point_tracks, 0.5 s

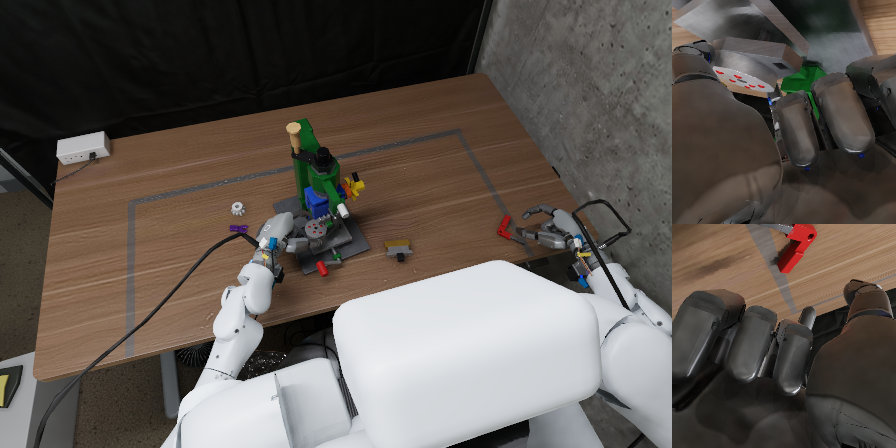R 476 1 1069, -59 6 81, -55 70 -45, 33, tips -64 -141 233, -60 -184 233, -30 -144 134, -9 -147 131, 10 -154 122. L -56 20 1077, 60 17 78, -43 -75 50, 53, tips -66 137 225, -67 205 227, -30 153 127, -9 155 124, 10 161 115. Camera 993, 0 -54 -84
0: (572.5, 221.0, 0.972)
1: (526.9, 217.1, 1.081)
2: (519.7, 231.8, 1.057)
3: (-0.064, -0.141, 0.233)
4: (-0.060, -0.184, 0.233)
5: (-0.030, -0.144, 0.134)
6: (-0.009, -0.147, 0.131)
7: (0.010, -0.154, 0.122)
10: (281.2, 223.8, 0.984)
11: (308.7, 221.2, 1.095)
12: (320.1, 242.9, 1.059)
13: (-0.066, 0.137, 0.225)
14: (-0.067, 0.205, 0.227)
15: (-0.030, 0.153, 0.127)
16: (-0.009, 0.155, 0.124)
17: (0.010, 0.161, 0.115)

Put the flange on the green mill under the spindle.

0: (572.4, 221.0, 0.972)
1: (526.9, 216.8, 1.082)
2: (519.5, 232.1, 1.056)
10: (288.4, 221.3, 0.990)
11: (318.4, 225.5, 1.090)
12: (322.9, 233.9, 1.076)
